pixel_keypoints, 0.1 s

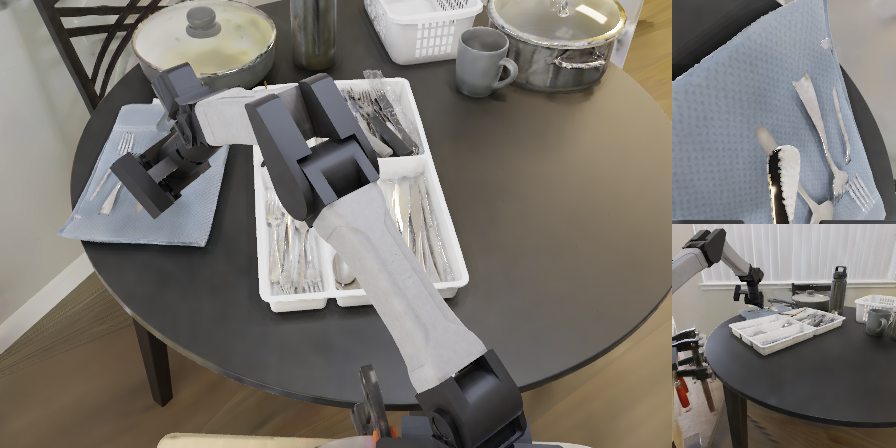R -256 -85 1148, -58 34 74, -63 -76 -14, 6. Camera 819, 0 -70 -71

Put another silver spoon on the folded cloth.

R372379523336428518327414516
